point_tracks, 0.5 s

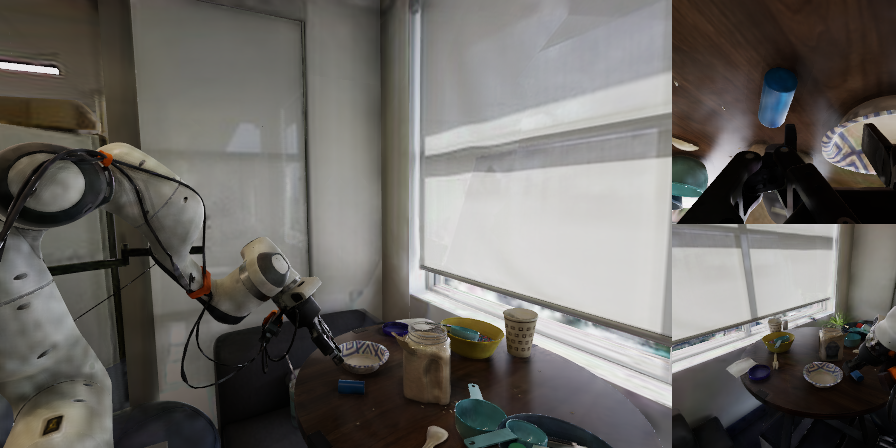R 4 324 807, 61 79 4, -7 0 100, 52. Camera 460, -1 -100 -8
0: (308.0, 317.5, 0.802)
1: (339.0, 361.8, 0.771)
2: (336.7, 350.2, 0.843)

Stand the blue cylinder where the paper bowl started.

0: (301.6, 325.3, 0.777)
1: (335.4, 369.8, 0.741)
2: (337.3, 355.1, 0.813)
